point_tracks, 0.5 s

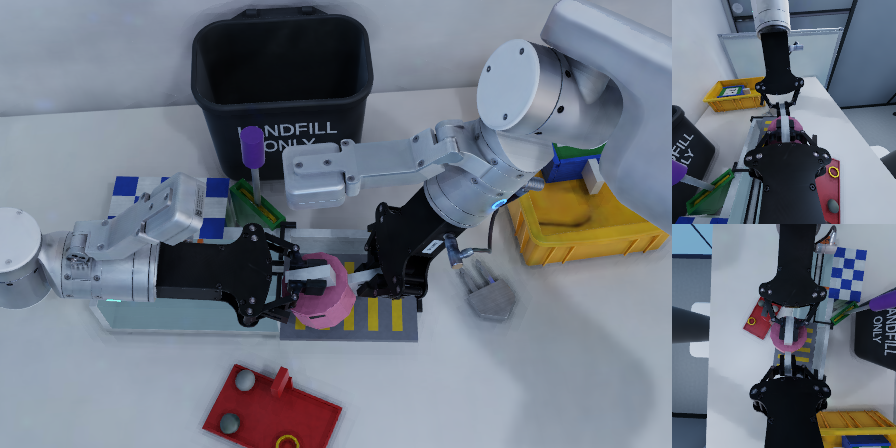R 32 50 668, -45 52 73, -15 -84 52, 11. L -22 48 654, 98 7 17, 3 87 -48, 12. Camera 744, 0 -51 -86
0: (442.7, 208.4, 0.580)
1: (373.4, 293.8, 0.659)
2: (367.6, 264.1, 0.676)
10: (175.4, 269.4, 0.633)
11: (311.7, 293.2, 0.646)
12: (311.4, 260.9, 0.662)

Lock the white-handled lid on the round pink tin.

0: (442.7, 208.7, 0.581)
1: (372.3, 288.6, 0.663)
2: (368.7, 269.4, 0.674)
10: (177.8, 271.9, 0.633)
11: (314.0, 305.0, 0.642)
12: (313.5, 255.7, 0.666)
